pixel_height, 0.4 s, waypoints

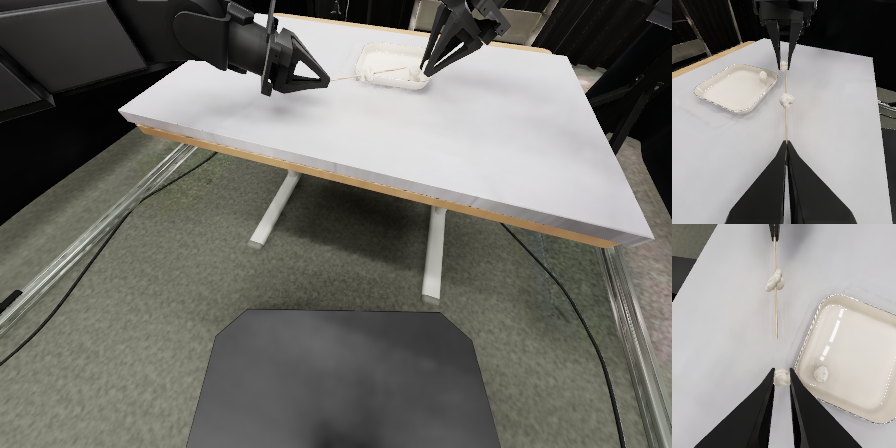R 159 174 411, -48 87 -7, -13 1 99, 16. L -21 180 377, 88 44 15, 17 -1 -99, 1. Base. Camera 226, 1 86 51, 100 -1 0

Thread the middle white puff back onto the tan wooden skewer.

R425063057500500500498 L324080047500501501499 B500500500
